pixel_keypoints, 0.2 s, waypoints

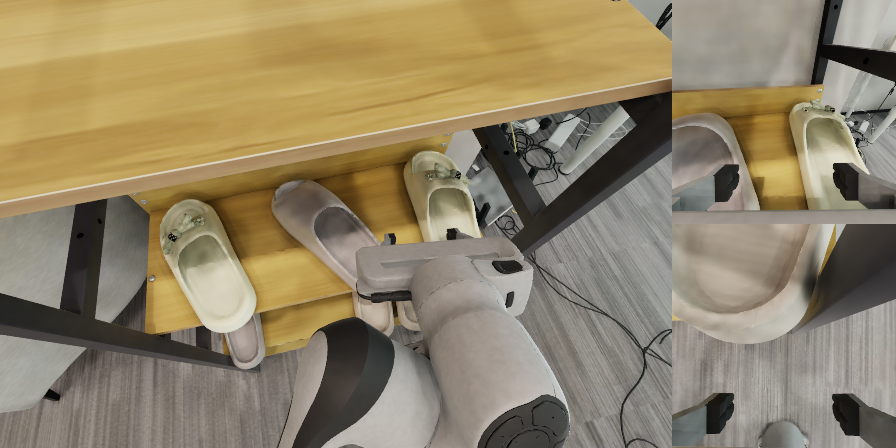R 260 316 844, 1 44 90, 97 -21 9, 78. L 126 21 478, -2 -46 89, 100 -8 -2, 78. Camera 1216, -1 -45 -89

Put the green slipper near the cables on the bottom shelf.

L611598505619517504552525504
